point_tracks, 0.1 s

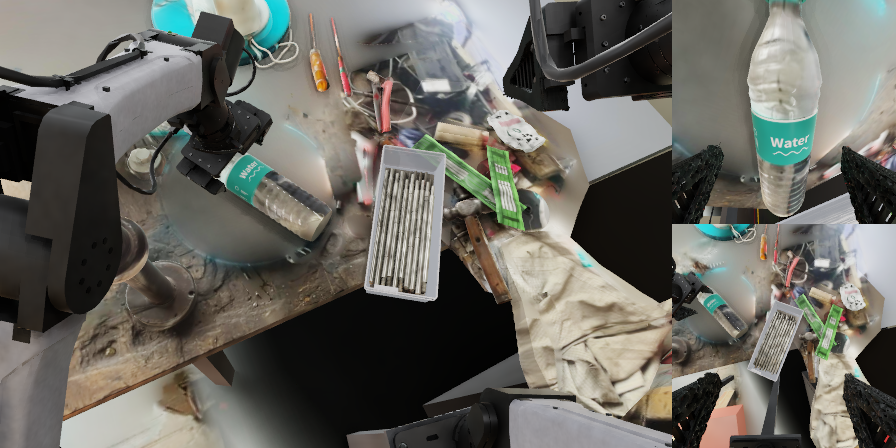R 192 -123 363, -20 -6 98, 97 -14 19, 94. L -156 -97 680, 5 29 96, 56 -80 21, 94. Camera 680, 12 -44 -89
0: (714.8, 20.8, 0.245)
1: (503.2, 83.5, 0.352)
2: (620.9, 73.5, 0.374)
10: (213.2, 124.3, 0.566)
11: (259.2, 135.6, 0.692)
12: (215.2, 191.1, 0.668)

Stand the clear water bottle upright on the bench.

10: (225.1, 138.6, 0.601)
11: (266.6, 146.9, 0.728)
12: (225.6, 200.2, 0.703)
